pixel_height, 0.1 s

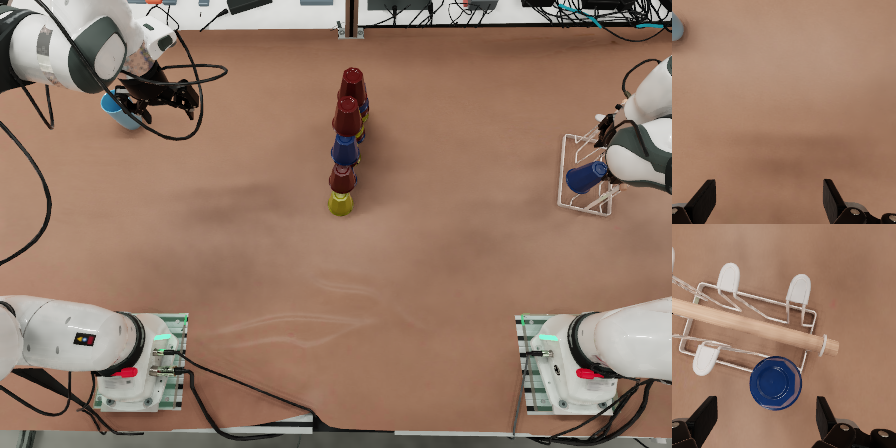R 608 854 448, 21 98 4, 0 5 -100, 82. L -372 749 507, -1 100 0, 100 1 10, 88. Camera 1048, -2 94 33, 100 2 0

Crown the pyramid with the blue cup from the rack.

R599166180500500500501 L172119299
